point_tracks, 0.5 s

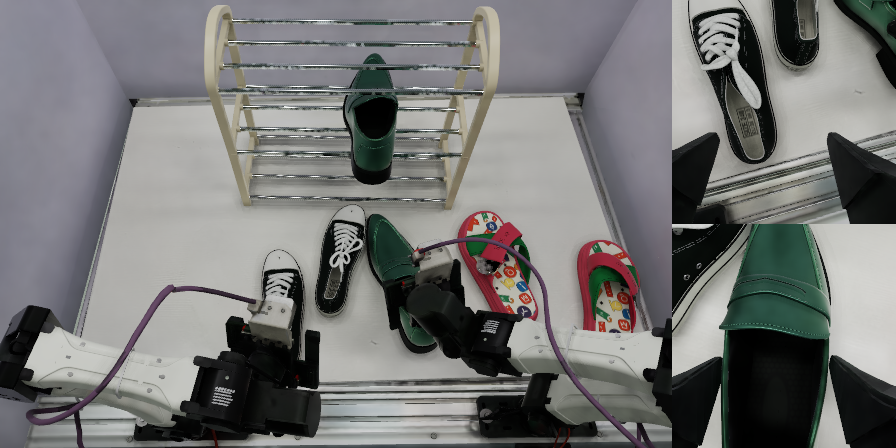R 144 126 935, -26 -45 86, 95 -28 14, 88. L -81 200 830, 24 -44 86, 97 13 -20, 88. Camera 952, -1 -50 -87
0: (440.2, 331.0, 0.832)
1: (385.4, 299.4, 0.927)
2: (438.6, 282.3, 0.942)
10: (261.0, 396.8, 0.727)
11: (318.4, 349.1, 0.819)
12: (257.2, 337.8, 0.841)

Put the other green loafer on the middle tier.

10: (253.7, 397.5, 0.738)
11: (307.2, 350.4, 0.837)
12: (245.7, 337.9, 0.849)
